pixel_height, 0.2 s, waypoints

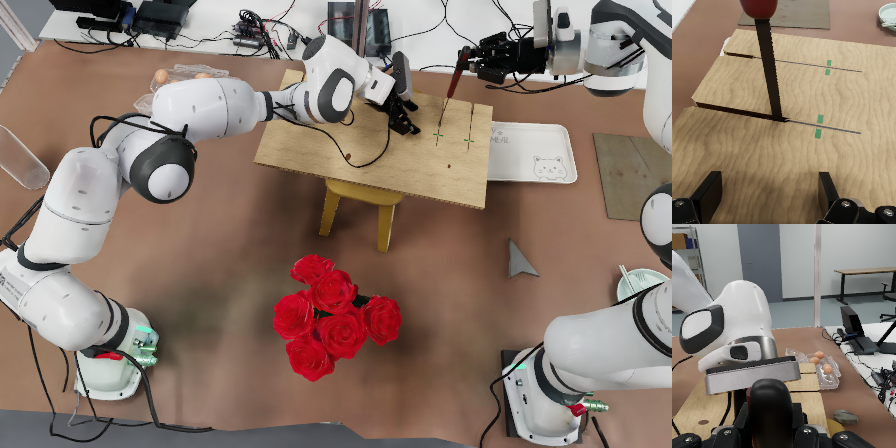R 295 741 771, -94 27 18, 20 2 98, 31. L 222 939 765, 74 68 0, 0 0 -100, 71. Camera 1196, 2 90 44, 100 -2 0

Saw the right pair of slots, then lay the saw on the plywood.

R464059464503502500469 L415123243499501501499
